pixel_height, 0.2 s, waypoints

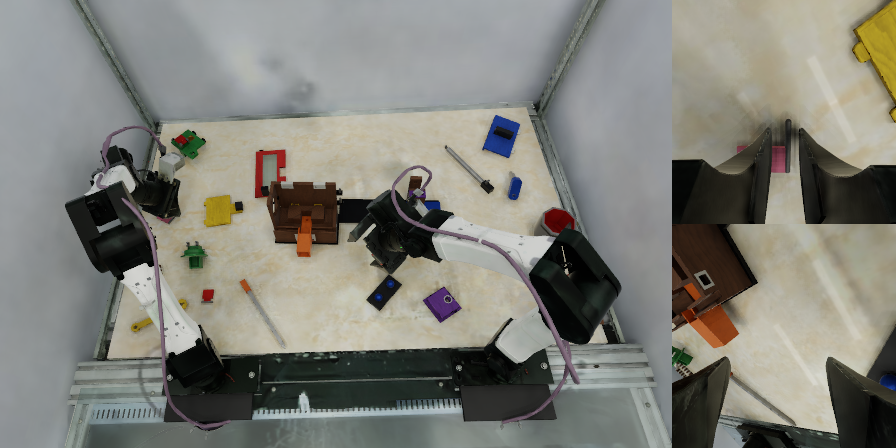R 30 870 449, -30 84 46, 65 53 -54, 75. L -466 944 612, 27 85 45, 89 -4 -46, 19. Camera 963, -3 86 51, 100 4 0

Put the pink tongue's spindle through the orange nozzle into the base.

R365248093500500500499 L175210016498501500487
